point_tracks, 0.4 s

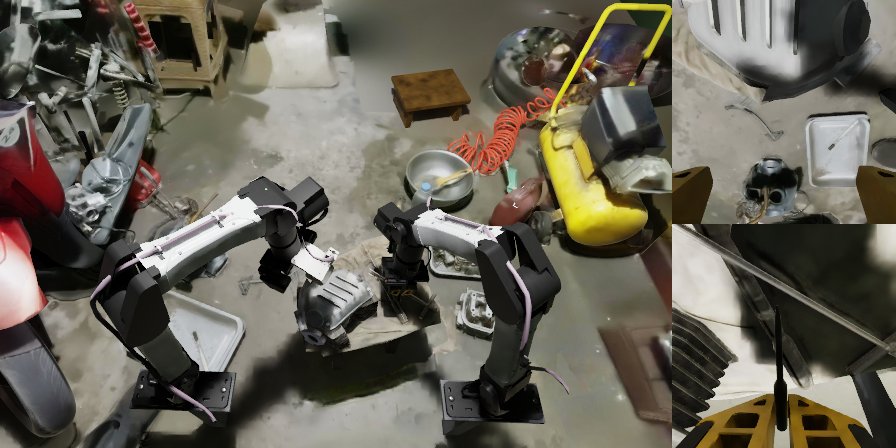R 152 160 992, -4 69 72, 100 3 3, 5. L -90 91 876, 7 52 85, -45 78 -44, 78. Camera 985, 2 -56 -83
0: (407.7, 258.9, 0.906)
1: (394.1, 290.2, 0.992)
2: (404.3, 290.4, 0.993)
10: (283.3, 239.0, 0.774)
11: (282.0, 286.0, 0.855)
12: (304.6, 248.0, 0.898)

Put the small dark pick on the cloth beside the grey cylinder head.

0: (387.3, 242.9, 0.929)
1: (374.9, 272.9, 1.019)
2: (382.9, 274.7, 1.017)
10: (283.2, 239.1, 0.774)
11: (281.9, 286.2, 0.855)
12: (304.6, 247.9, 0.898)
